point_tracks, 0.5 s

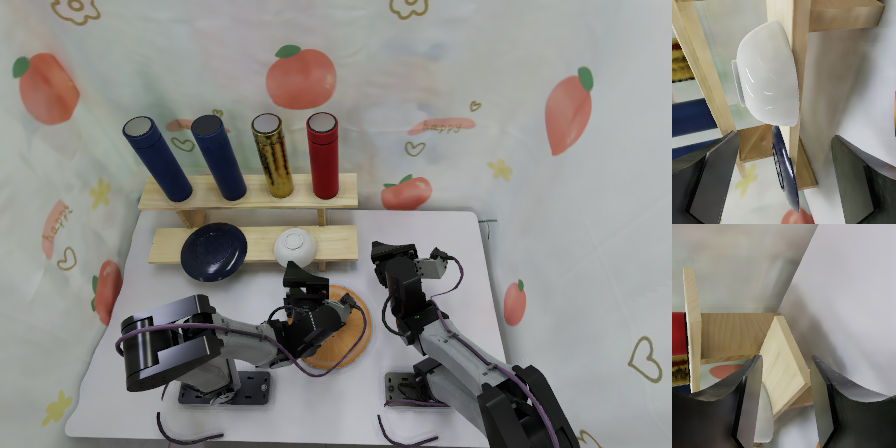R 108 65 911, 1 -61 80, 35 75 56, 39. L -100 127 904, 1 -67 74, -1 74 67, 77. Camera 927, -1 -52 -85
0: (385.0, 287.4, 0.815)
1: (376.9, 242.2, 0.894)
2: (383.9, 259.2, 0.927)
10: (289.0, 319.5, 0.815)
11: (295.6, 289.3, 0.937)
12: (292.9, 263.2, 0.872)

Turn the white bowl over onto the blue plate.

0: (385.1, 287.5, 0.815)
1: (376.9, 242.3, 0.894)
2: (383.9, 259.3, 0.927)
10: (289.3, 317.7, 0.819)
11: (292.8, 285.1, 0.938)
12: (289.2, 260.6, 0.868)
